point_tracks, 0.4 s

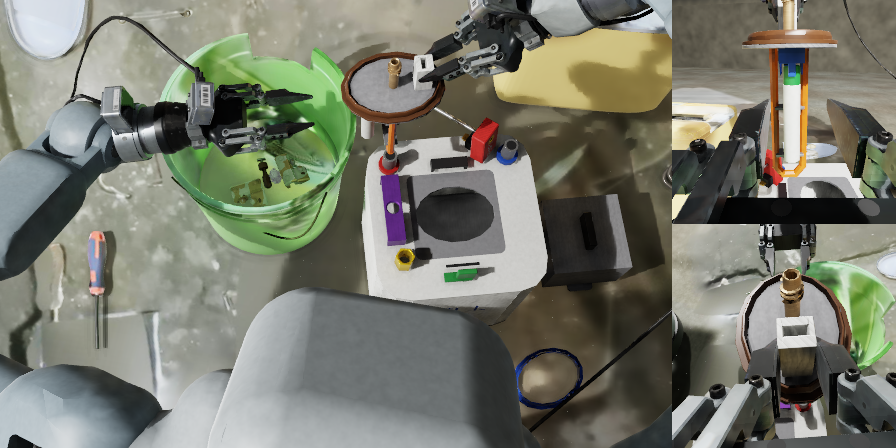R 107 -185 1005, -76 29 58, -10 -93 34, 22. L -40 -144 1075, 99 -10 -12, 6 94 -34, 38. Camera 1450, 0 -32 -95
0: (514.6, 26.5, 0.936)
1: (428.1, 84.8, 0.998)
2: (423.3, 54.2, 1.012)
10: (213.4, 122.4, 1.090)
11: (305.5, 131.5, 1.065)
12: (303.4, 91.2, 1.085)

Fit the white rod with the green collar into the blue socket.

0: (541.8, 68.8, 0.943)
1: (449.7, 103.1, 1.013)
2: (450.1, 88.4, 1.019)
10: (213.6, 122.1, 1.089)
11: (305.7, 131.1, 1.065)
12: (303.5, 90.6, 1.084)
